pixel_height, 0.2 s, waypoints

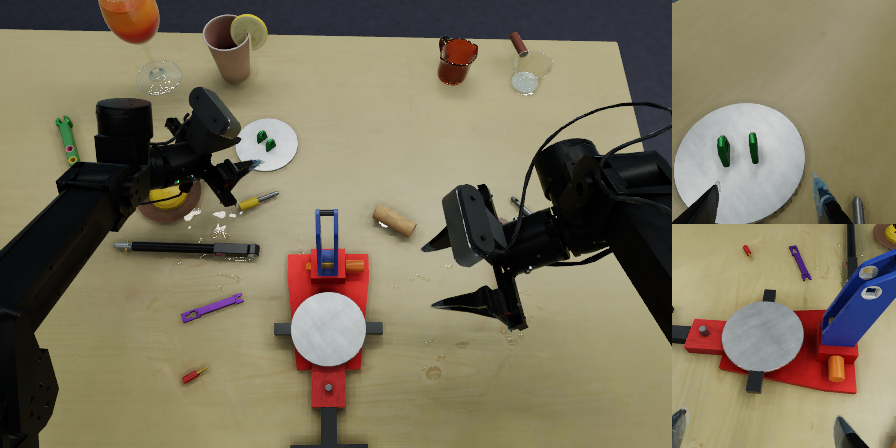R 115 600 215, -82 56 -12, -8 11 99, 69. L -137 693 440, 70 51 49, 58 -2 -81, 47. Camera 746, 0 91 42, 100 0 0

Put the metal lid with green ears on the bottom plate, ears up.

R437275150500501505501 L241149047502494501502
